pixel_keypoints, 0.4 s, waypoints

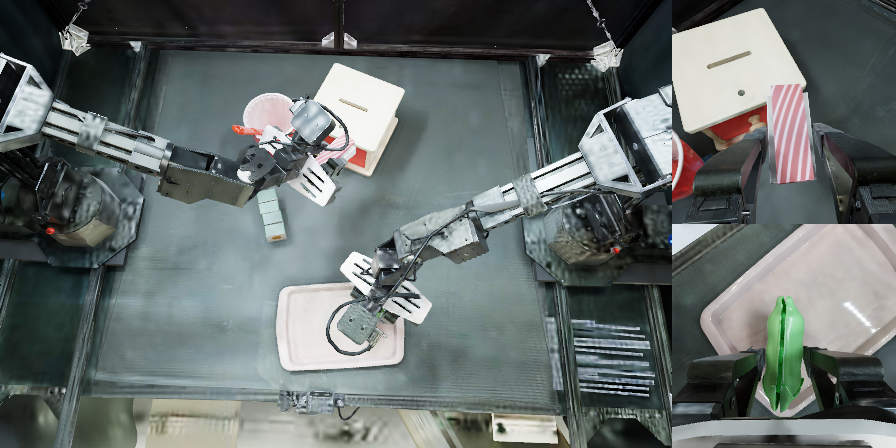R 63 153 829, -18 56 81, -81 -55 20, 31. L -6 -117 807, 58 -31 75, 69 67 -26, 34. Camera 878, 0 -34 -94

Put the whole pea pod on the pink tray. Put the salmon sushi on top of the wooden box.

R548599504537654505521638499 L454350521510347516497328512
